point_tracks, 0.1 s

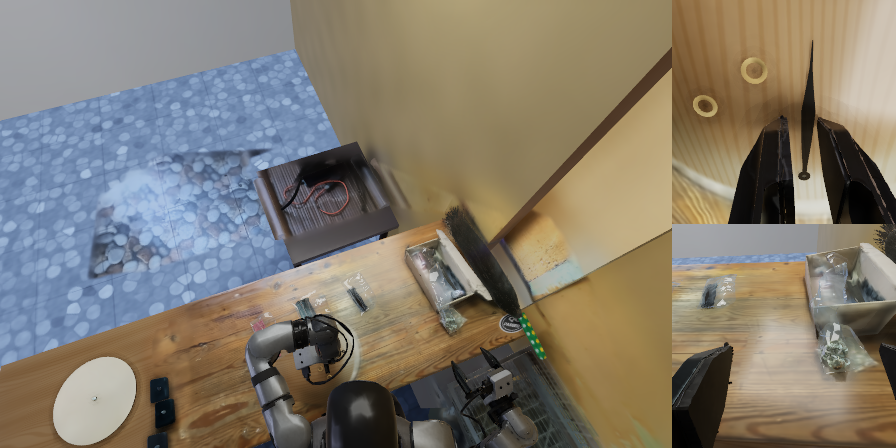R 332 336 856, -39 -66 64, 92 -32 23, 80. L -21 374 968, -1 49 87, -26 -84 47, 16. Camera 1041, 0 -48 -88
0: (502.5, 406.4, 0.779)
1: (452.0, 366.5, 0.845)
2: (485.3, 350.2, 0.867)
10: (328.2, 348.9, 0.864)
11: (327.0, 349.9, 0.977)
12: (330.2, 362.9, 0.960)

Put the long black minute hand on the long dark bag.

0: (502.5, 406.4, 0.778)
1: (452.0, 366.5, 0.844)
2: (485.2, 350.1, 0.867)
10: (328.1, 348.9, 0.867)
11: (327.2, 350.2, 0.979)
12: (330.2, 362.1, 0.964)
